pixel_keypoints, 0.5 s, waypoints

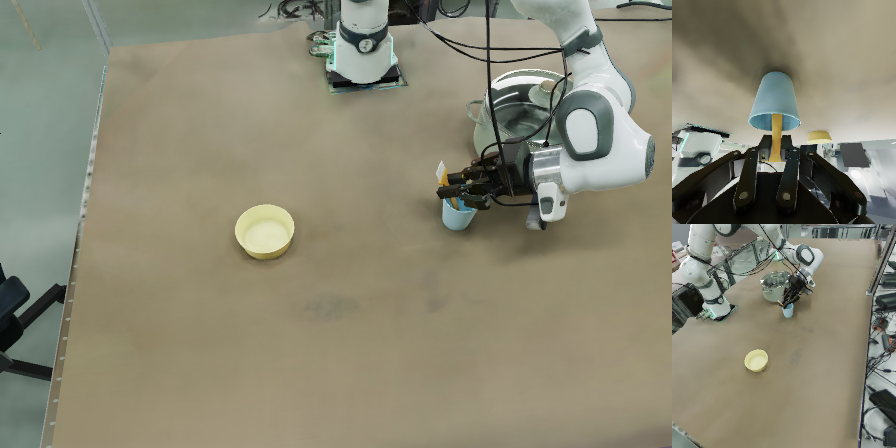R 224 -76 1130, -76 8 65, -37 76 -53, 14. Camera 989, 0 -57 -82

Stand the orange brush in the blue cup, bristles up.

R667433503612437501609452504
